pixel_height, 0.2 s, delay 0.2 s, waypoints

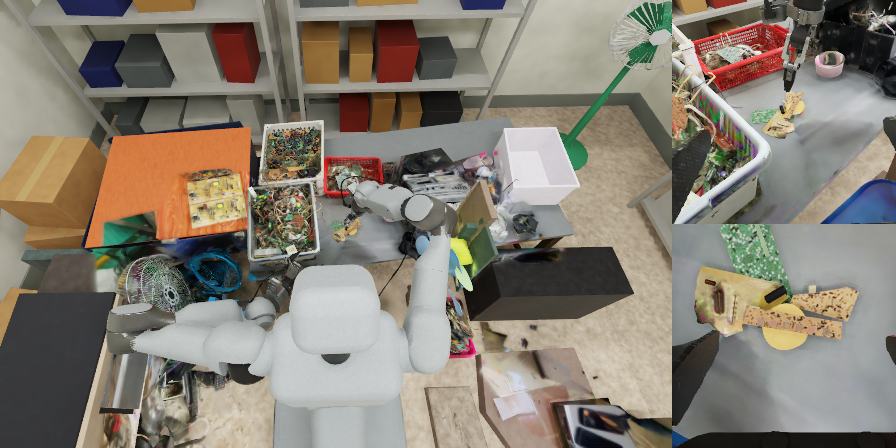R 71 1318 789, -10 98 18, 76 -5 65, 99. L -97 1176 543, 49 35 80, 85 0 -52, 99. Camera 1408, -1 86 51, 100 1 0

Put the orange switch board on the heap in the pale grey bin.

R353229020498500498501 L312258233500500500501
